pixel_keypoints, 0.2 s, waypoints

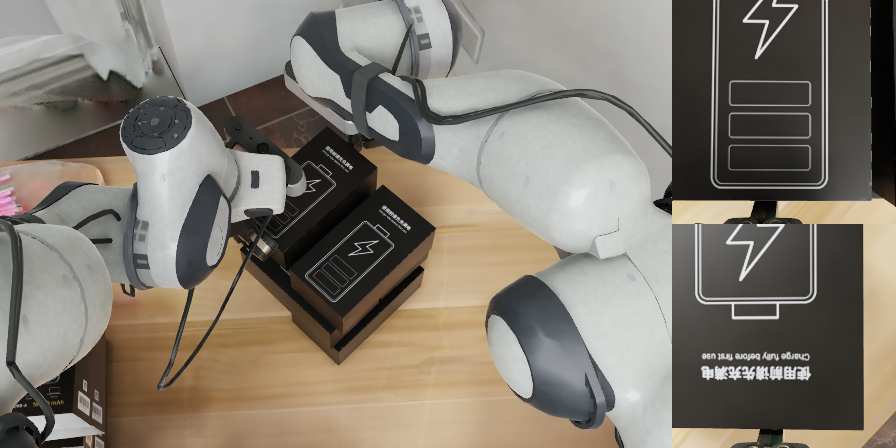R 27 -109 1176, -9 56 83, -72 -61 34, 0. L -112 23 1108, 17 34 93, 71 60 -35, 0. Camera 1166, 0 -47 -88

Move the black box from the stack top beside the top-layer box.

R523309496515402495507392494 L394468497425521498413503499
